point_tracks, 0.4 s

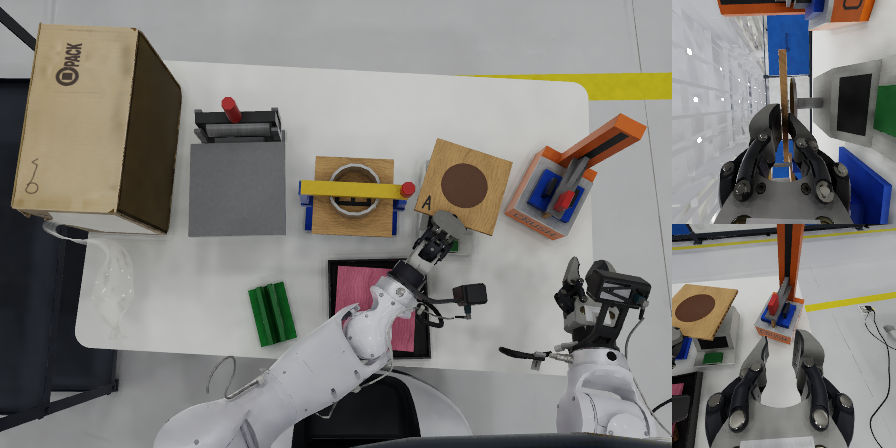R 393 65 794, 16 -84 52, 98 17 -2, 31. L 200 -7 871, 62 -76 17, -1 21 98, 7. Camera 983, 0 -17 -99
0: (593.0, 337.8, 0.732)
1: (568.7, 262.5, 0.795)
2: (600.6, 268.0, 0.794)
10: (410.2, 273.8, 0.850)
11: (449.8, 221.5, 0.884)
12: (453.5, 218.1, 0.857)

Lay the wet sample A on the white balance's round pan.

0: (593.1, 337.8, 0.732)
1: (568.5, 262.4, 0.795)
2: (601.1, 268.1, 0.794)
10: (409.7, 272.8, 0.853)
11: (447.6, 221.6, 0.896)
12: (453.7, 215.9, 0.853)
